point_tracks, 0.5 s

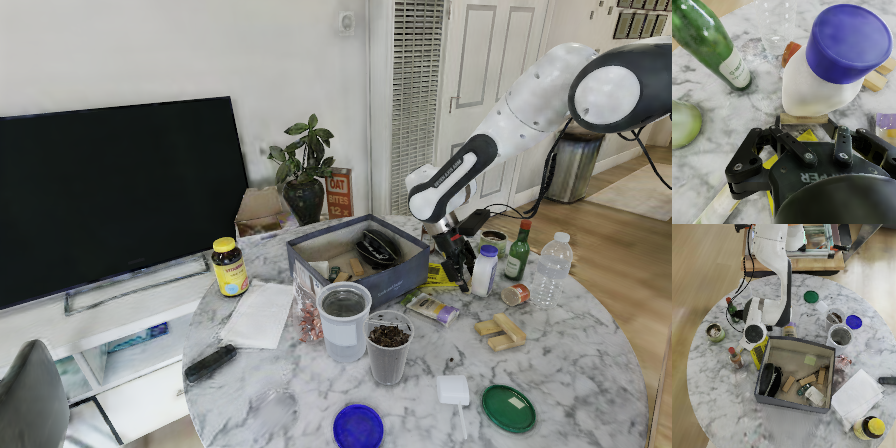R 371 163 893, 46 89 7, -63 38 -68, 75. Camera 577, -5 -89 -45
0: (451.6, 244.6, 0.885)
1: (476.1, 274.6, 0.926)
2: (464.3, 291.9, 0.861)

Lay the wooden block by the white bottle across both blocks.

0: (446.6, 216.2, 0.853)
1: (473.1, 249.2, 0.879)
2: (461.7, 260.2, 0.854)
